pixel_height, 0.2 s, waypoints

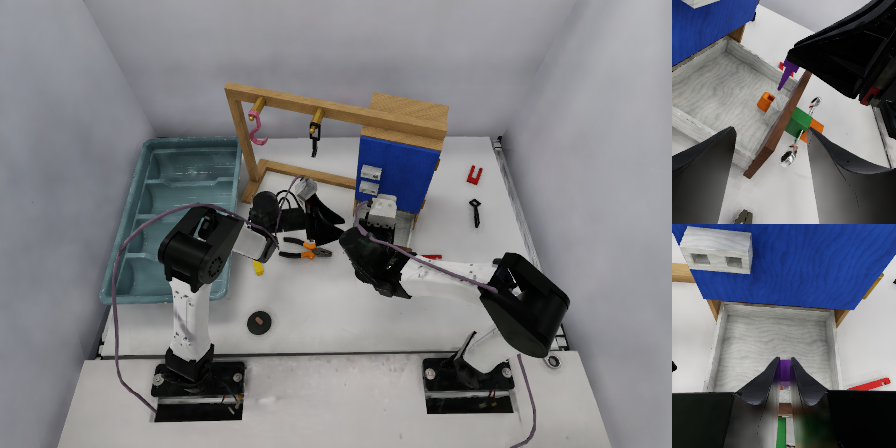R 124 798 497, 25 25 94, 97 -10 -23, 8. L 23 822 507, 99 -1 14, 12 -40 -91, 59. Camera 942, 1 85 53, 100 -1 0

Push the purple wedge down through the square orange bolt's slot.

R381224143497499502492 L341226120500500501501
